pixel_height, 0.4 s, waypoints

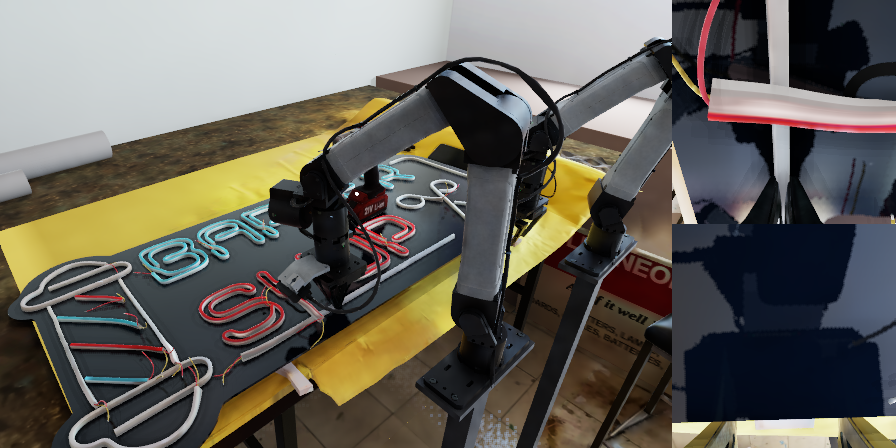R 411 550 852, 1 100 0, 75 -1 66, 52. L 0 522 599, 5 100 -3, -66 6 75, 6. Camera 571, 0 52 85, 100 0 0

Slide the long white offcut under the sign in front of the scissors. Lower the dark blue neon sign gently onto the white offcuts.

R537208101498501494501 L335302044501500503494
